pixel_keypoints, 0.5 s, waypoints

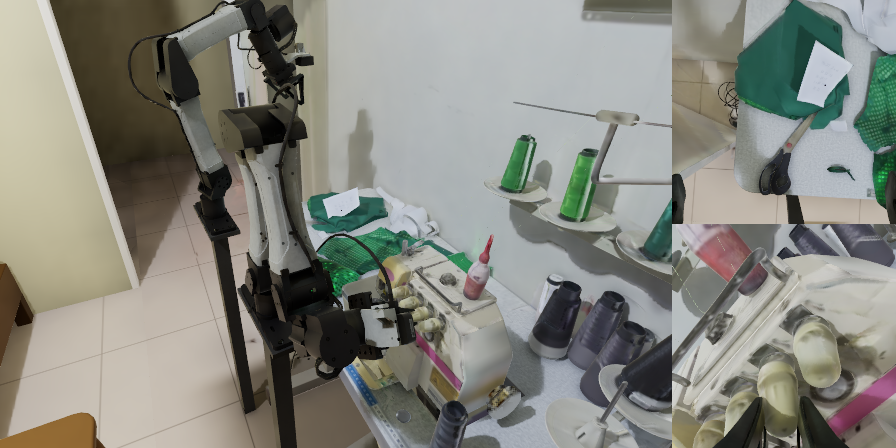R 119 156 665, 91 -6 41, 16 96 -21, 19. L -124 -364 1134, 40 66 63, 50 42 -76, 98. Camera 659, 0 -86 -51

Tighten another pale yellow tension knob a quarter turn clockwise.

R504656502566617502572663497 L436252500
